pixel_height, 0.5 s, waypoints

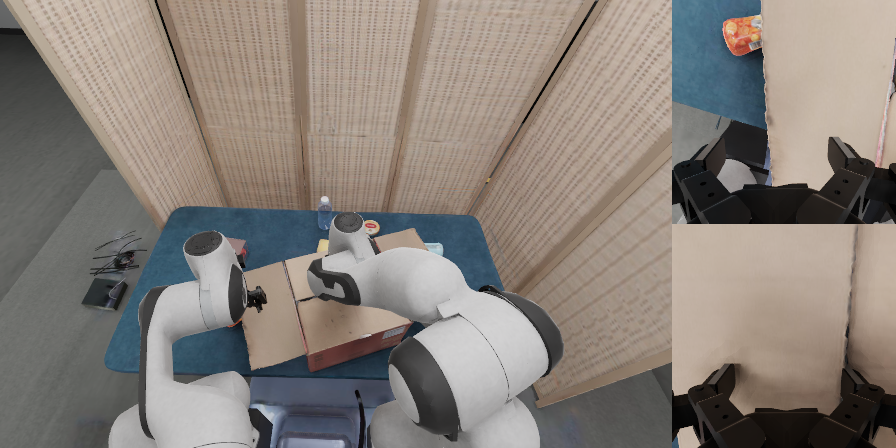R 28 899 517, -3 99 13, 30 13 -94, 85. L -239 811 348, 0 100 1, 95 0 30, 85. Camera 1080, 1 78 63, 100 -2 0

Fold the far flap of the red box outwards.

R338251280538500513499 L241314270500500500500
